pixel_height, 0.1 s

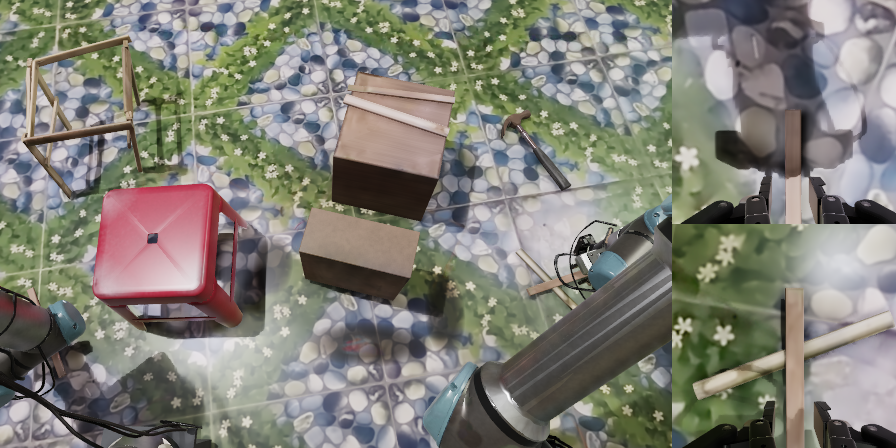R 565 1094 293, -5 100 -2, -30 1 95, 35. L -684 1111 125, -1 100 0, -86 0 -51, 34. Camera 1156, -1 93 36, 100 1 0

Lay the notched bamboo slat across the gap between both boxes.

R581273062500500500501 L047351037500500500500
